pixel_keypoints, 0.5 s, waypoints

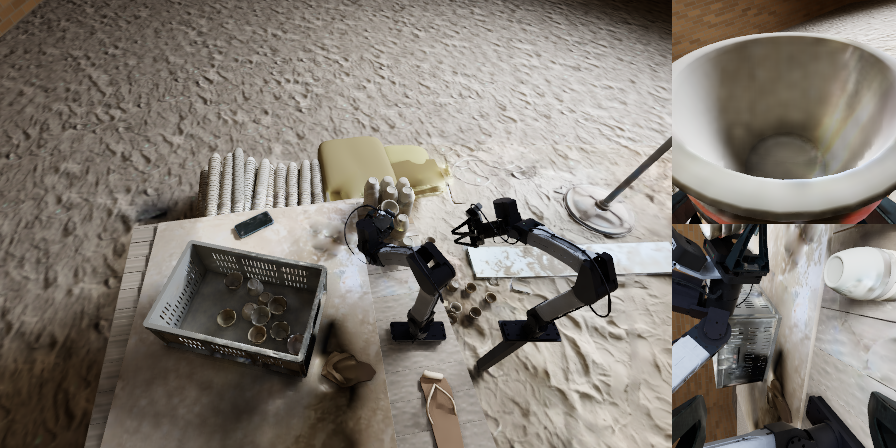R 440 45 1250, -92 21 32, 38 41 83, 89. L 185 -34 1347, 44 -64 64, 84 53 -5, 68. Camera 1255, 2 -59 -81

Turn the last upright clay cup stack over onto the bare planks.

R663504474625502468628532467 L547520463572501455558479453
